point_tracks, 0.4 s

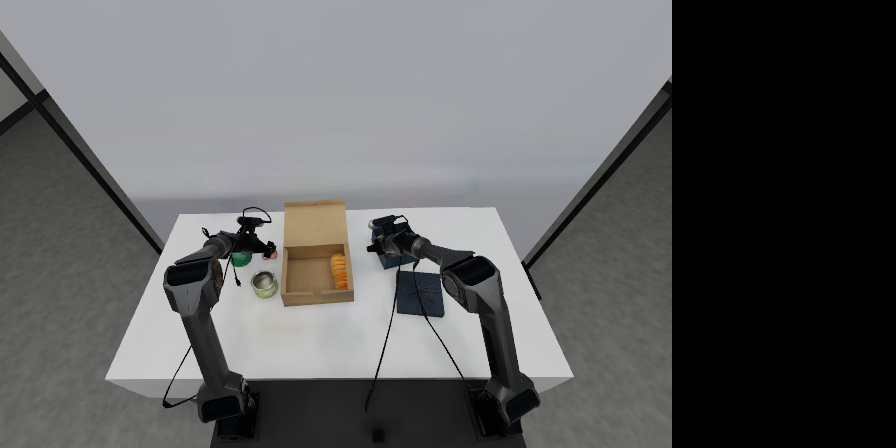R 165 76 1069, -12 13 98, -96 22 -15, 31. L -264 74 1066, 24 8 97, -93 -25 26, 89. Camera 966, -3 -64 -76
0: (392.6, 243.0, 0.950)
1: (389.0, 243.6, 1.072)
2: (375.5, 246.9, 1.065)
10: (243.5, 244.2, 0.950)
11: (248.7, 240.8, 1.080)
12: (275.3, 249.0, 1.052)

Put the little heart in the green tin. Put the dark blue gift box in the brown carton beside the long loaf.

0: (392.6, 243.0, 0.950)
1: (388.7, 243.7, 1.072)
2: (375.6, 246.9, 1.065)
10: (244.5, 248.0, 0.978)
11: (248.9, 243.7, 1.108)
12: (275.2, 251.8, 1.082)
